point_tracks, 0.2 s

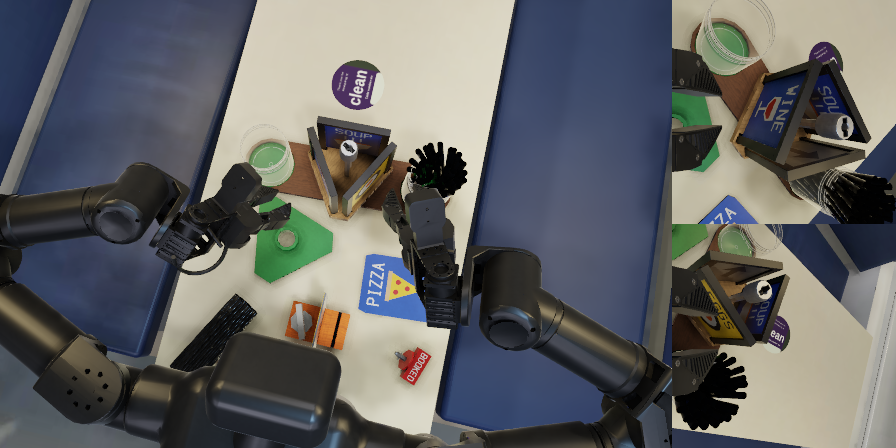R 119 -48 982, -14 -55 82, 98 -21 2, 33. L -109 -40 1074, 41 -23 88, 69 71 -14, 29. Camera 1259, -1 -17 -98
0: (423.9, 236.0, 0.883)
1: (390.3, 199.4, 0.982)
2: (420.6, 192.9, 0.983)
10: (241.9, 216.7, 0.968)
11: (286.4, 212.1, 1.071)
12: (268.7, 193.5, 1.078)

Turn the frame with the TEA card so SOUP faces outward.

0: (436.3, 243.1, 0.886)
1: (401.7, 205.5, 0.984)
2: (432.3, 199.2, 0.985)
10: (252.0, 215.9, 0.961)
11: (297.3, 208.9, 1.061)
12: (278.4, 190.3, 1.068)
